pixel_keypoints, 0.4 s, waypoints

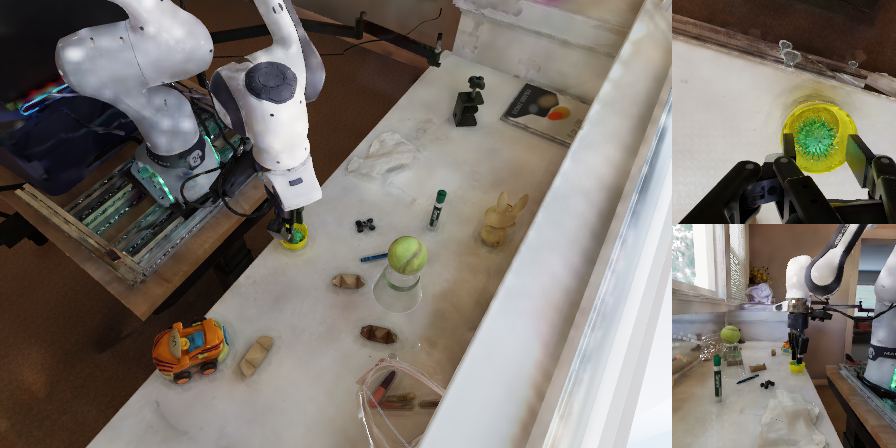R -85 9 842, 0 58 82, 33 -77 54, 44. Camera 745, 0 -57 -82

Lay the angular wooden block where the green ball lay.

R464429417462518423473473431
